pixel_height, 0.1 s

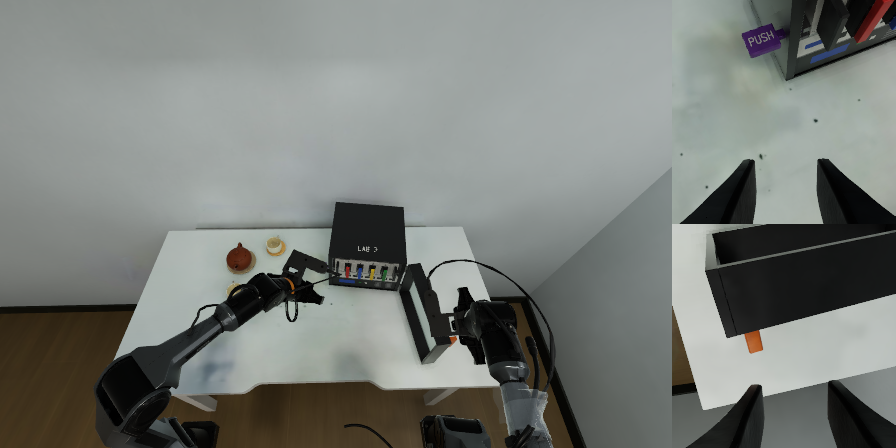R 319 722 273, 17 94 28, -6 -28 96, 34. L -82 748 396, 28 82 50, 90 -3 -44, 30. Camera 945, 1 77 64, 100 -1 0

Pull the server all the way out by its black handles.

R461318254518509509495 L317282191503484503499
